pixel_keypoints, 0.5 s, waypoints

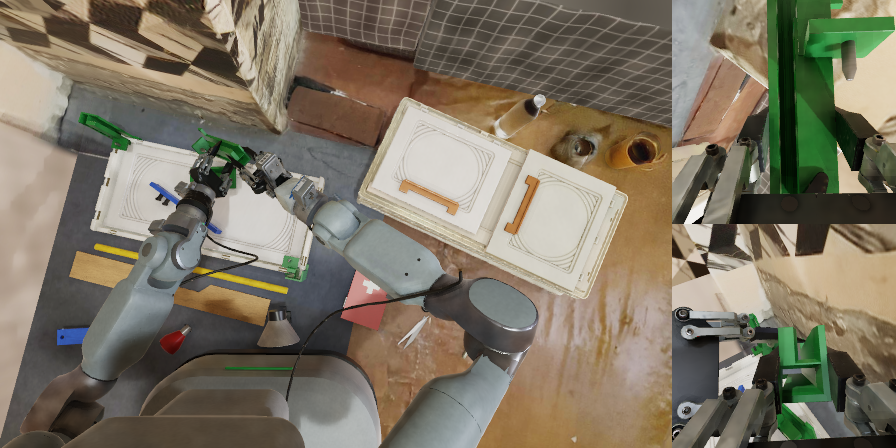R -232 -163 848, -79 -56 26, 61 -75 26, 29. L -262 -173 888, 20 -80 57, -44 -59 -68, 45. Camera 1137, -2 -9 -100

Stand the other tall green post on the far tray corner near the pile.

R438435500395398504402389496 L370448500378370491402411508
